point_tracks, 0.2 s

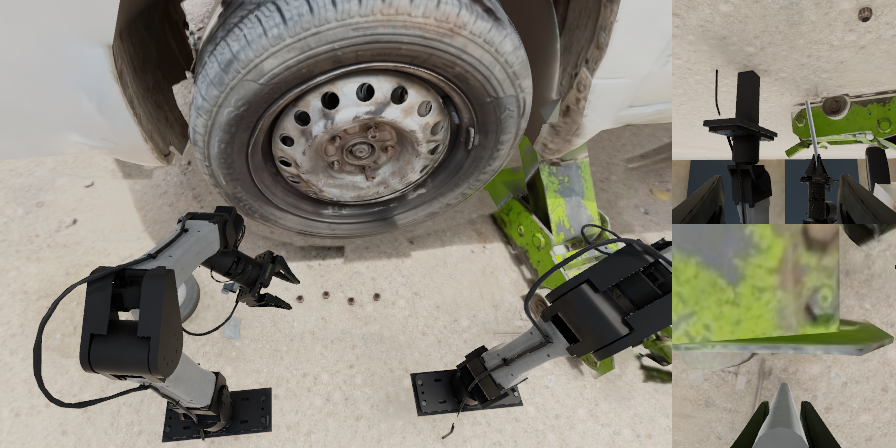R 576 185 794, 19 49 85, 23 82 -53, 15. L -98 144 787, 75 50 43, 24 -82 52, 55. Camera 993, -2 -53 -85
0: (638.7, 292.7, 0.692)
1: (605.6, 304.2, 0.803)
2: (615.9, 320.0, 0.785)
10: (239.2, 267.6, 0.735)
11: (294.4, 277.5, 0.806)
12: (283.3, 310.3, 0.767)

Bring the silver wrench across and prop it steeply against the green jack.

0: (642.4, 293.0, 0.697)
1: (612.2, 307.1, 0.804)
2: (618.0, 316.0, 0.794)
10: (239.2, 267.7, 0.735)
11: (294.4, 277.4, 0.806)
12: (283.3, 310.5, 0.767)
